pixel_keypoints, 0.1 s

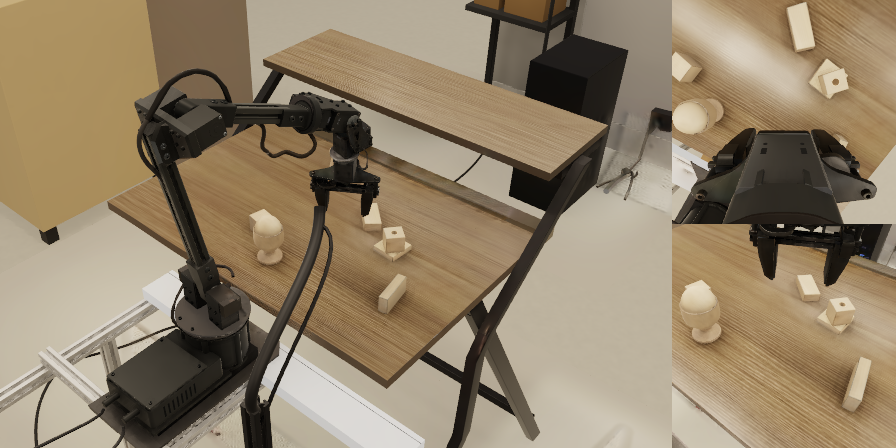R 13 -30 1155, 2 71 71, 99 10 -13, 51. Camera 792, 0 -80 -60

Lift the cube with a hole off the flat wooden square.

R515377507492468505538474506
